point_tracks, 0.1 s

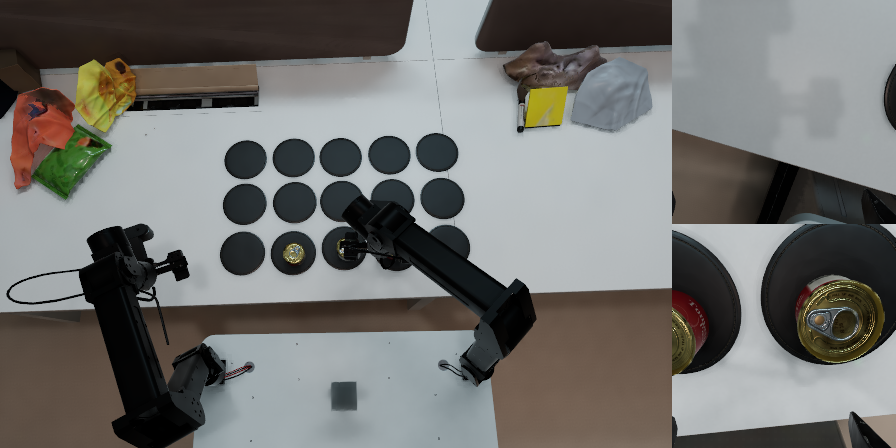R 96 69 1026, 2 25 97, 100 6 -3, 79. L -386 114 968, -6 11 99, 94 -32 9, 88. Camera 1098, -1 -30 -95
0: (382.0, 242.8, 0.910)
1: (356.2, 252.6, 1.028)
2: (399.4, 255.2, 1.024)
10: (136.0, 277.1, 0.849)
11: (181.7, 268.4, 0.973)
12: (133.0, 285.2, 0.964)

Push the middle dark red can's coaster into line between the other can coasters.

0: (419.3, 238.2, 0.895)
1: (387.9, 245.0, 1.015)
2: (435.6, 251.0, 1.009)
10: (136.1, 277.1, 0.849)
11: (181.6, 268.5, 0.973)
12: (133.1, 285.2, 0.964)
